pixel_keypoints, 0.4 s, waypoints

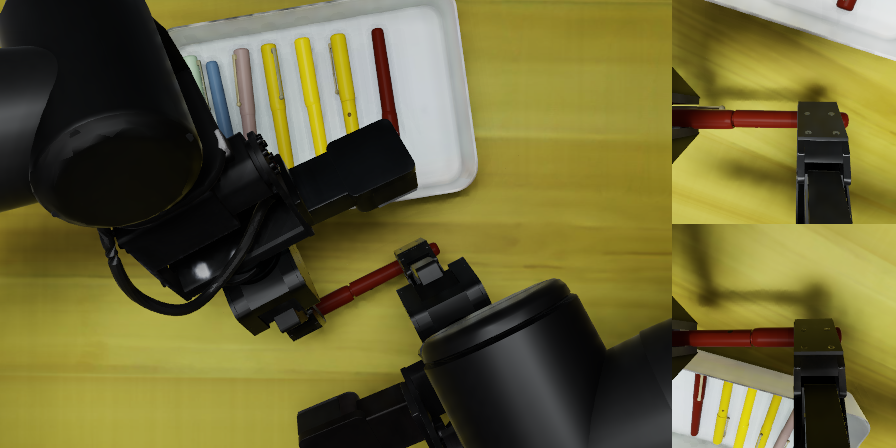R 67 33 617, -18 -41 89, -41 -79 -45, 12. L -29 71 622, 26 42 87, 39 78 -49, 17. Camera 698, -2 -2 -100

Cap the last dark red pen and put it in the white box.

R620691500576584496567556504 L424536500480636507471606493
